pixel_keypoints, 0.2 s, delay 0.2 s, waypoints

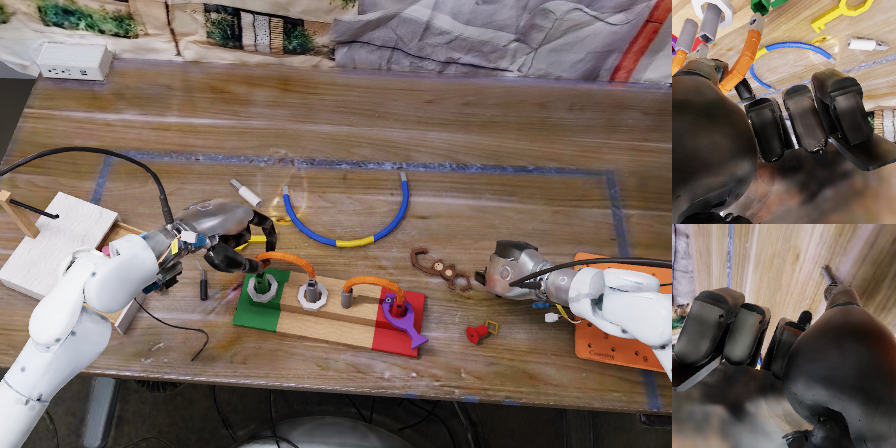R 305 96 1169, 23 7 97, 88 40 -24, 26, tips 0 -143 243, -1 -179 243, 9 -146 145, 33 -145 138, 48 -147 128. L -105 52 1050, 50 53 69, 19 -84 50, 10, tips -33 158 228, -33 176 227, -13 155 133, 7 158 128, 24 168 121. Camera 1105, 0 -52 -86

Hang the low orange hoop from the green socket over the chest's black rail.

R672580500657570501685588500t500499500i500501500 L367477488416526490415543495t500500500i500500500
